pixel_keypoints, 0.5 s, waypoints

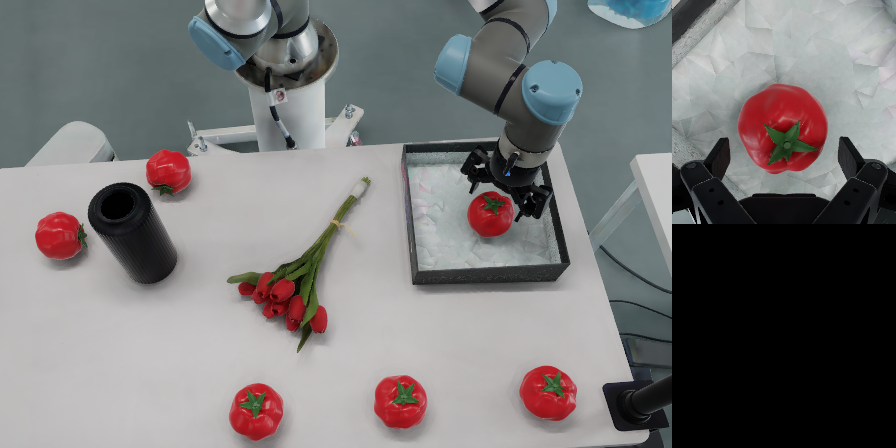R 278 -34 1044, -1 47 88, -78 -55 29, 88. Camera 973, 1 -47 -88

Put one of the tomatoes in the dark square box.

R671433533680511530628462529
